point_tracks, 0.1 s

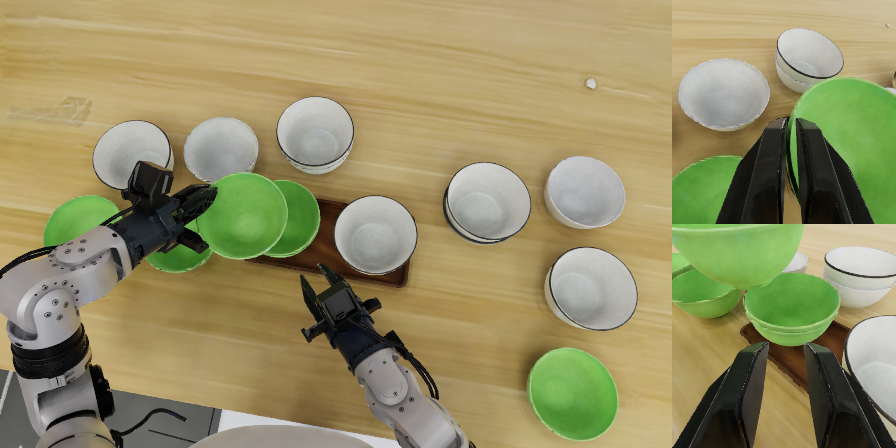R -28 67 609, -50 -65 57, 85 -50 17, 23. L -160 -40 592, 51 -49 70, 86 35 -38, 5. Camera 693, 0 -32 -95
0: (364.7, 351.1, 0.540)
1: (300.2, 284.9, 0.605)
2: (328.5, 267.6, 0.612)
10: (129.3, 241.1, 0.508)
11: (215.9, 195.0, 0.588)
12: (200.6, 188.4, 0.597)

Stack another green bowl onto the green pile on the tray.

0: (364.6, 351.2, 0.540)
1: (299.7, 285.1, 0.605)
2: (328.9, 267.3, 0.613)
10: (156.5, 230.5, 0.520)
11: (236.9, 186.9, 0.600)
12: (224.9, 181.8, 0.608)
